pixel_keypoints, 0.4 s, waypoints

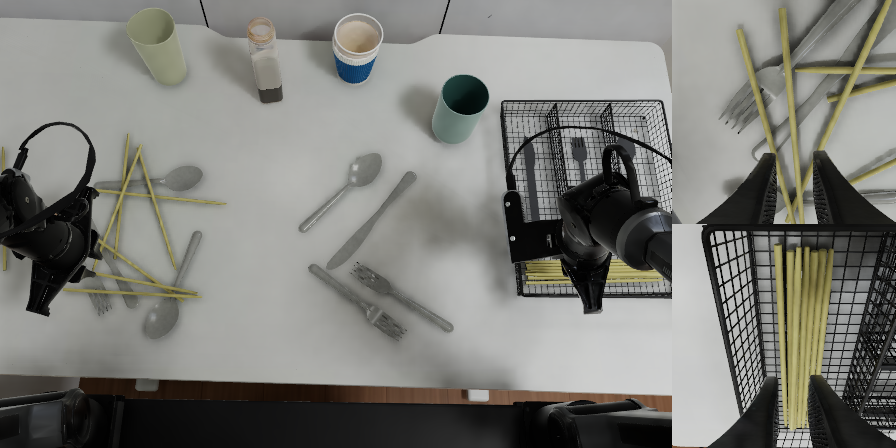R 331 53 795, 29 32 90, 1 -94 34, 14. L -332 52 777, 2 31 95, 26 -92 30, 17. Camera 845, 2 -33 -94

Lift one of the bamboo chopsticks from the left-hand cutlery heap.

R748518500742573501738542499 L213519519260545514252579515
